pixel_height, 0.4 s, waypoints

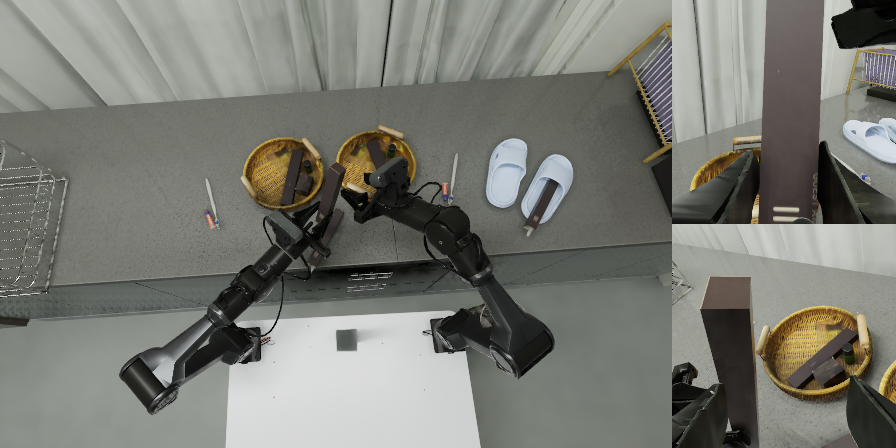R 19 685 325, -73 39 57, 68 31 67, 60. L -53 761 301, 66 2 75, 75 -1 -66, 27. Camera 1017, -3 94 33, 100 3 0

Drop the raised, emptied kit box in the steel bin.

R353194339497492501501 L324210257500500500498
